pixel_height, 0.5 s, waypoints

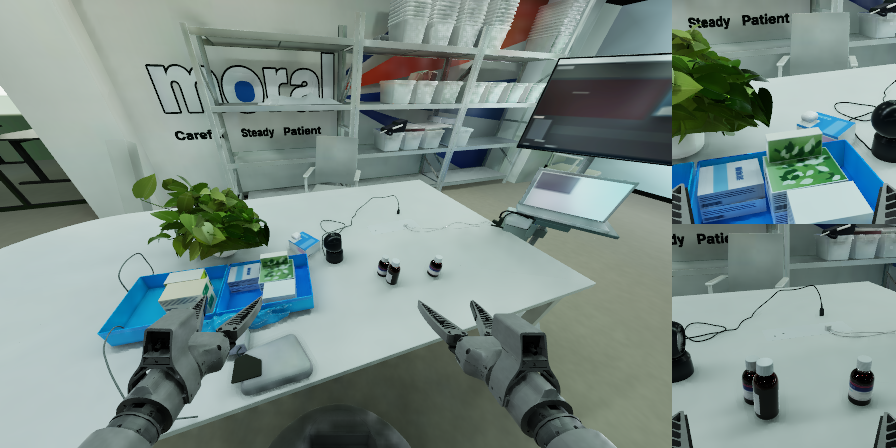R 274 438 304, -2 34 94, 100 1 2, 119. L -243 426 304, -2 33 95, 100 3 1, 119. Base. Camera 657, 1 55 83, 100 -1 0

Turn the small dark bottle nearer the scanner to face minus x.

R447306219500500500499 L233301232500500500500 B522488518
